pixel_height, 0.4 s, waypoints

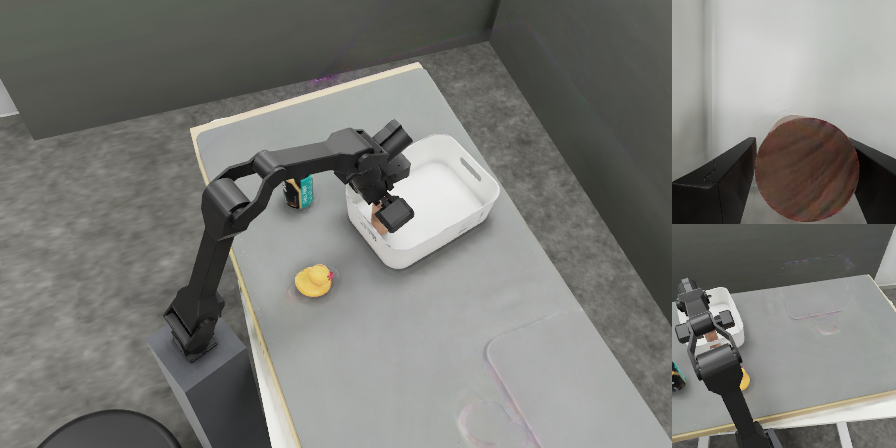R 98 1142 827, 29 94 18, 55 -1 -83, 48. Camera 1217, 0 83 56, 100 0 0

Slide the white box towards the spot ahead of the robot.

R389191143502498502525
